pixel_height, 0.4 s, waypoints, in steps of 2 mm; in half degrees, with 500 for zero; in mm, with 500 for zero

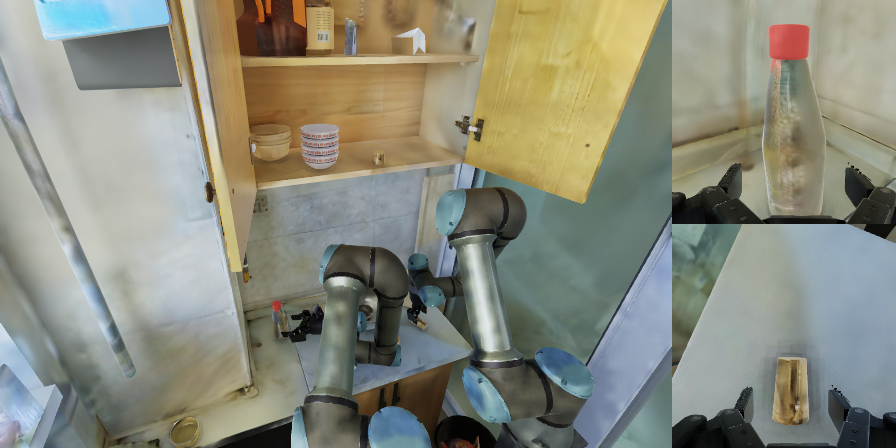R 350 1000 1003, 16 98 10, -67 18 -72, 66. L -194 985 936, -92 31 25, 26 0 96, 87. Camera 1055, 0 49 87, 100 0 0

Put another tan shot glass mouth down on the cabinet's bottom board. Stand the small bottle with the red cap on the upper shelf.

R419322012500501500499 L281328025500500500499
